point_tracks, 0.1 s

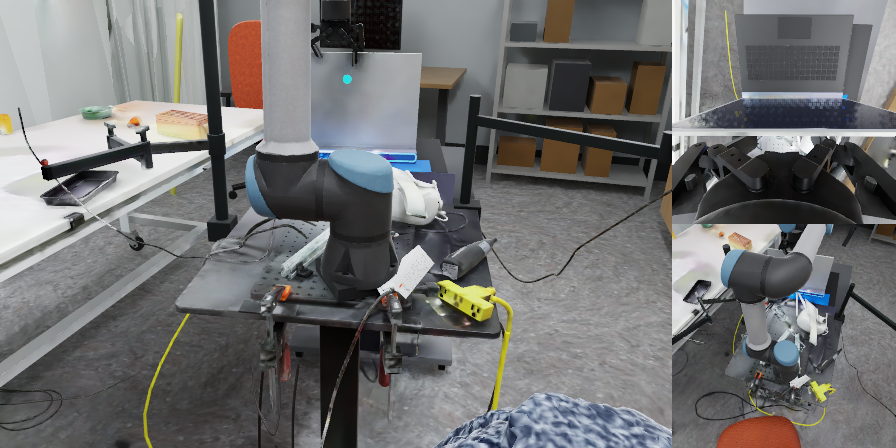R -1 -416 1498, 0 92 39, 100 3 -6, 85. Camera 534, 0 -92 -39
0: (335.9, 14.2, 1.451)
1: (315.6, 63.1, 1.501)
2: (356.0, 63.6, 1.495)

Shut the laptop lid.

0: (336.4, 15.1, 1.468)
1: (316.2, 63.4, 1.518)
2: (356.2, 64.0, 1.511)
